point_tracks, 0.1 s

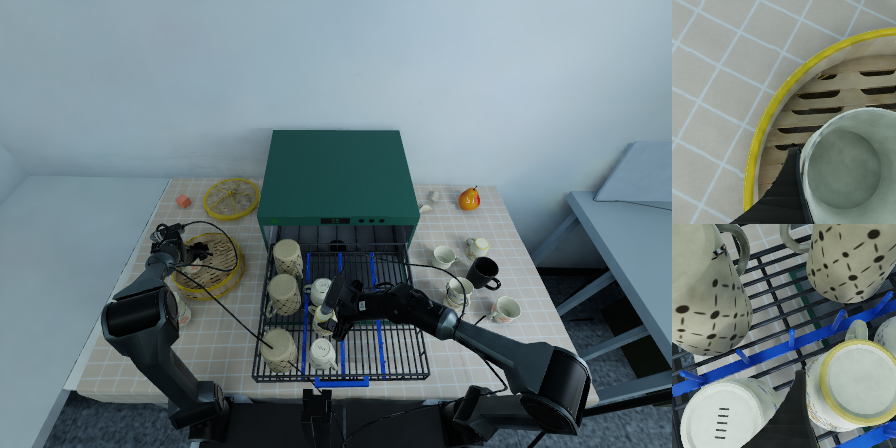R -17 212 738, -62 29 72, 35 -72 60, 67. L -459 107 946, -25 19 95, 88 -36 30, 66. Camera 897, 2 -62 -78
0: (363.2, 306.7, 0.651)
1: (322.3, 328.3, 0.712)
2: (335.3, 296.0, 0.764)
10: (179.0, 254.7, 0.832)
11: (202.4, 252.9, 0.959)
12: (173.8, 263.8, 0.933)

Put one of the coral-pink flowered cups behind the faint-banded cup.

0: (376.6, 294.5, 0.622)
1: (327.5, 313.3, 0.676)
2: (347.1, 287.6, 0.736)
10: (175.4, 246.5, 0.792)
11: (199.3, 246.0, 0.918)
12: (173.8, 256.2, 0.897)
